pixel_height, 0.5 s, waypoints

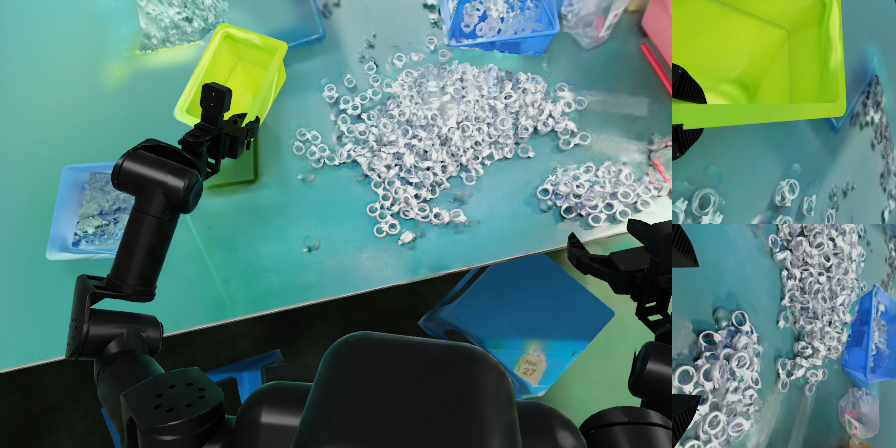R 361 793 214, -15 61 78, 98 -2 20, 94. L -313 829 502, 21 68 70, 91 13 -40, 12. Camera 909, -13 95 29, 99 14 0

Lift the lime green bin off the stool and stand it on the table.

L247121056498494500488
